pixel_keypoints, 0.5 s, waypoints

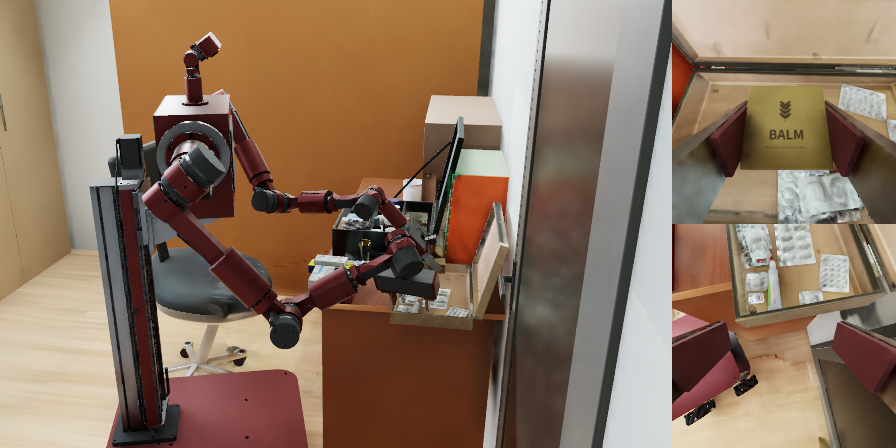R 202 210 1747, 20 60 77, 93 13 -34, 86. L 308 121 1978, 67 72 16, -16 35 -92, 50. Camera 887, 0 -94 -34

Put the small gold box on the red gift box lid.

R570577506556608506597618505 L532518502557566504559554499
